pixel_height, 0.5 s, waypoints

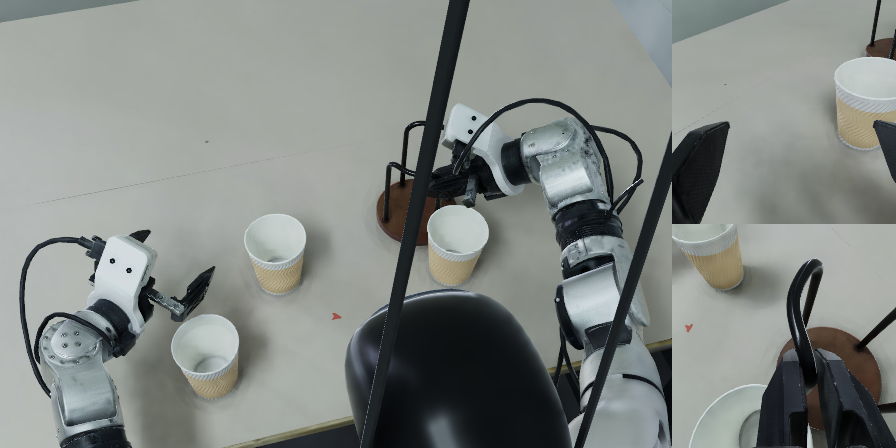R 113 767 614, -77 60 20, 25 -1 97, 7. L -176 766 519, 45 24 86, 87 11 -49, 82. Camera 879, 0 81 59, 100 0 0

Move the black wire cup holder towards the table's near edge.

R393187140500513500493
